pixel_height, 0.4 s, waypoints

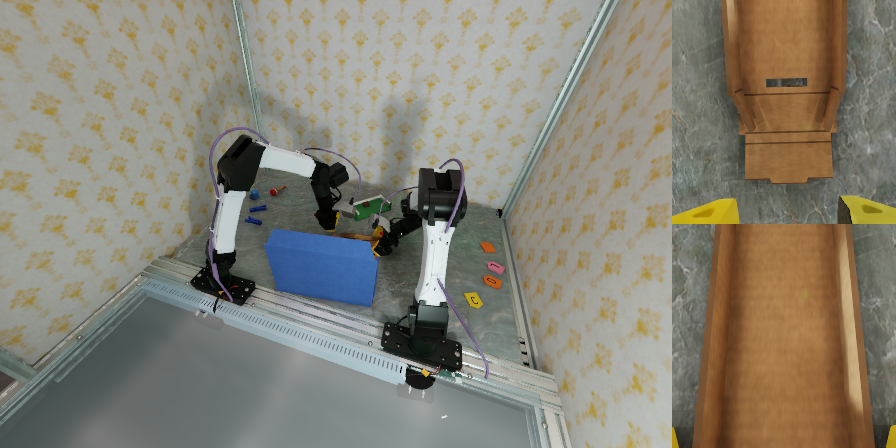R 143 694 730, -70 70 13, 19 1 98, 76. L -11 636 762, 25 97 -5, -19 0 -98, 35. Camera 710, 0 64 77, 100 0 0

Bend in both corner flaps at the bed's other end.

R375243014500501500501 L334226073500500500499
